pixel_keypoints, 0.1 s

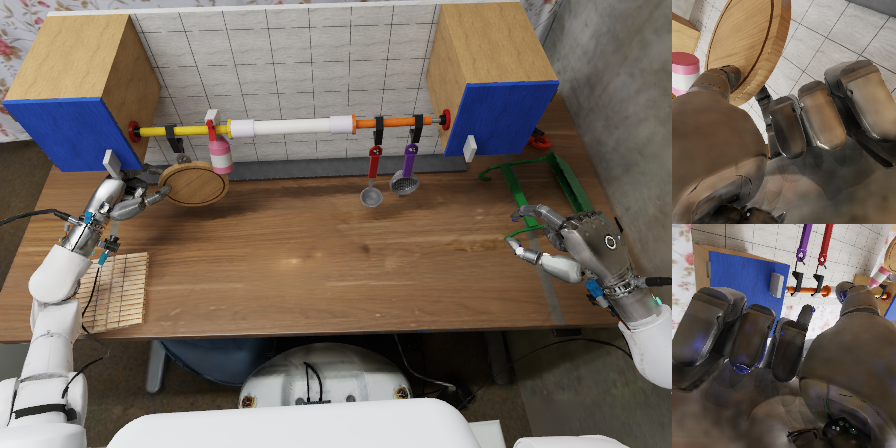R 302 8 716, -69 -23 69, -7 97 25, 30, tips -46 -145 240, -42 -183 240, -19 -147 138, 2 -149 134, 22 -156 126. L -352 -86 889, 92 -9 39, -28 -84 47, 9, tips -67 159 222, -67 177 223, -35 155 128, -17 158 123, 1 165 116. Camera 903, 0 -52 -85

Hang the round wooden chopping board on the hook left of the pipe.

R755535500680484499674530501t500500500i500500500r500500500 L270443500333433497334444502t500500500i500499500r500500500
